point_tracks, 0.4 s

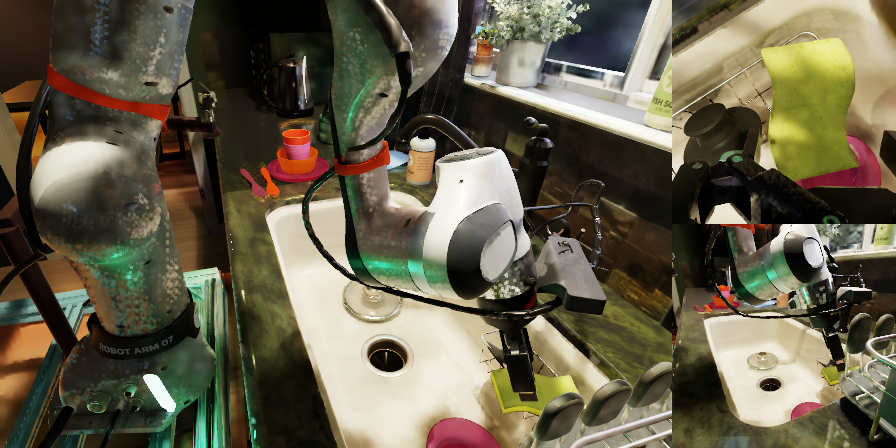R 276 217 549, 37 86 35, -30 46 -83, 88. Camera 454, 0 -85 -52
0: (507.9, 308.5, 0.507)
1: (521.1, 345.8, 0.594)
2: (530.2, 405.3, 0.504)

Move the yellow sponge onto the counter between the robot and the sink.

0: (514.0, 326.7, 0.515)
1: (524.2, 358.6, 0.605)
2: (539.6, 420.8, 0.512)
